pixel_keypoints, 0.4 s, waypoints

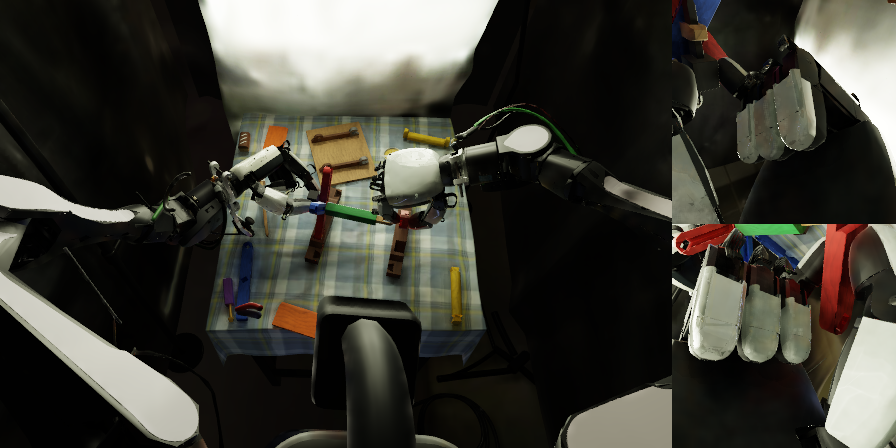R 119 -4 760, -17 88 44, 97 23 -9, 12, tips 45 91 65, 45 53 70, 24 75 6, 38 73 -9, 50 73 -26. L -44 -49 790, 96 21 -19, 27 -85 45, 16, tips 39 -93 70, 39 -50 72, 23 -73 11, 38 -73 -4, 48 -73 -18. Camera 755, 1 -50 -86

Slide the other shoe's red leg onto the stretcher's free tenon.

R584402514563495515574499516t500500500i500500500 L416442500478453495474467504t500500500i500500500
